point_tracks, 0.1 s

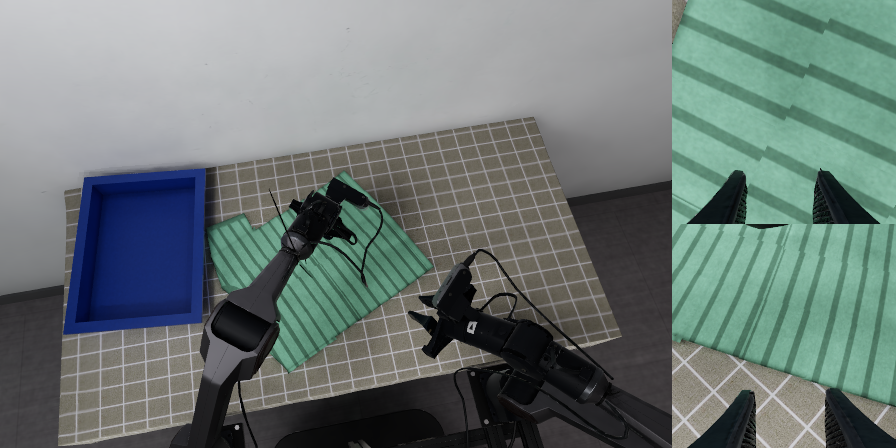R 157 157 863, -57 -11 81, 58 -75 30, 28. L -33 -2 1053, -3 9 100, 87 49 -2, 27. Camera 1036, 0 -38 -93
0: (472.7, 327.4, 0.766)
1: (413.5, 318.9, 0.856)
2: (427.2, 297.9, 0.871)
10: (321.2, 217.4, 0.934)
11: (330.3, 228.2, 1.053)
12: (312.3, 218.0, 1.054)

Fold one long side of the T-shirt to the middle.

0: (468.8, 333.7, 0.762)
1: (408.7, 328.5, 0.850)
2: (420.7, 305.8, 0.865)
10: (305.3, 215.2, 0.932)
11: (312.5, 228.7, 1.050)
12: (295.6, 215.8, 1.050)
